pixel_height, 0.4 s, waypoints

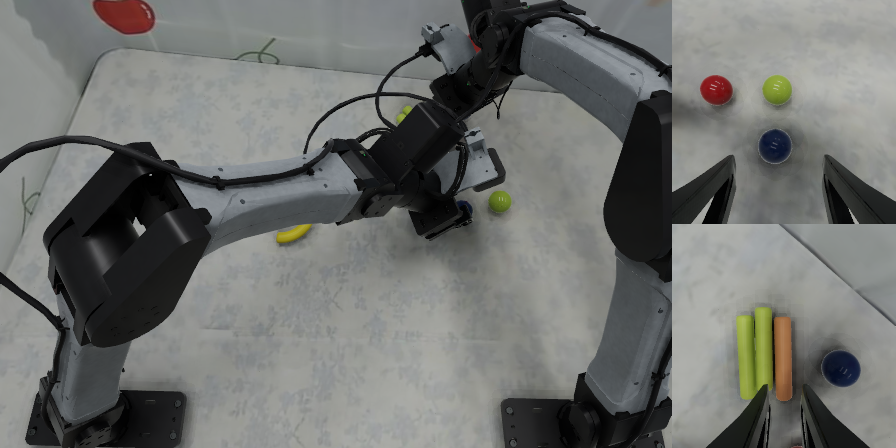R 170 622 476, -20 93 30, 84 0 55, 23. L 168 618 306, 66 72 20, 28 0 -96, 61. Camera 696, -1 92 40, 100 1 0

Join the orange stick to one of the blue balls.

R446107074500500500499 L456203073499501500499
